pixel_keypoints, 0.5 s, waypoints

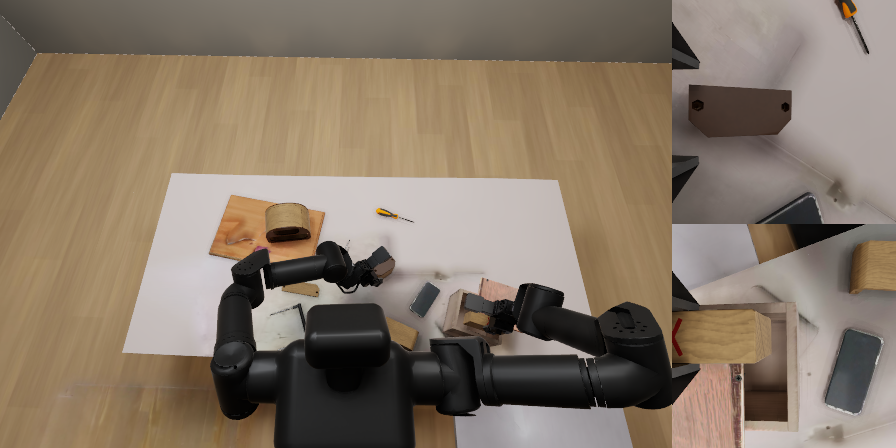R 496 316 1104, 2 40 92, 33 -87 37, 37. L 143 184 1294, 44 10 89, 55 76 -36, 65. Camera 1375, -2 -40 -92

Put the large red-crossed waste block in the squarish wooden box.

R666638517649657517651638513 L526574500543584501532561498
